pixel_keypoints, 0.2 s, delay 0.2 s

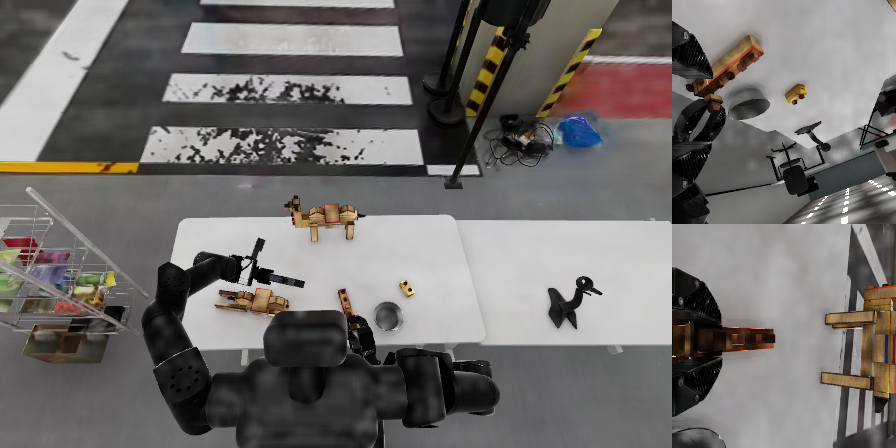R 65 372 1370, -23 -44 87, 97 -21 15, 30. L -130 222 1324, 94 25 25, 28 -11 -95, 58. Camera 1429, 2 -53 -85

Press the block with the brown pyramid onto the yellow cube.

R526680504513647504521643503 L433579500467590496463589504
